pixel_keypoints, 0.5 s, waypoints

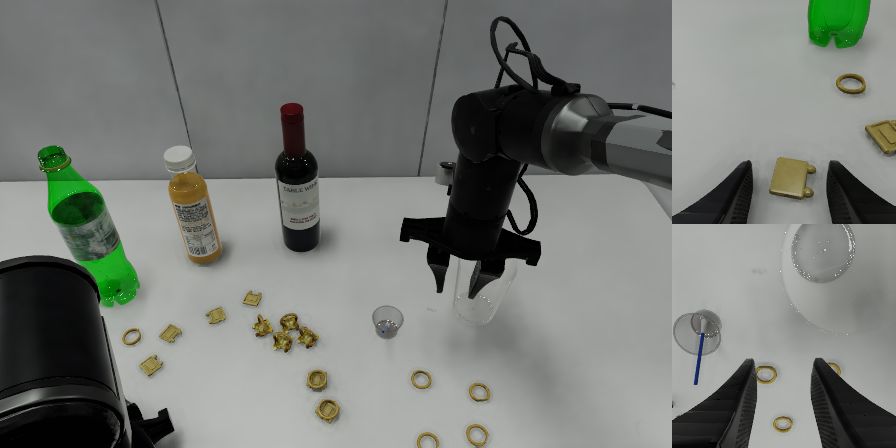R 143 68 574, 0 72 69, 96 19 -19, 29. L -274 220 568, -43 -21 88, 88 -33 35, 41. Camera 561, 0 -72 -69

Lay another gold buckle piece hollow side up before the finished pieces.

R641472500598578501644593499 L267873503297763505239801503
